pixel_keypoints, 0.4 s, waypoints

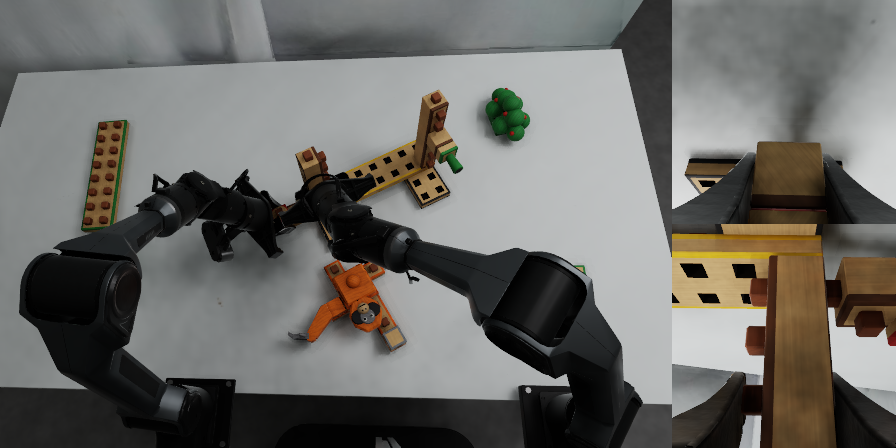R -29 -63 845, -24 -34 91, -91 40 -9, 43. L -100 -7 899, 52 10 85, -42 -83 36, 31. Camera 869, -8 -37 -93

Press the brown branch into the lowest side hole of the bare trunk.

R497480498488445497477452501 L399485498442491491446503503
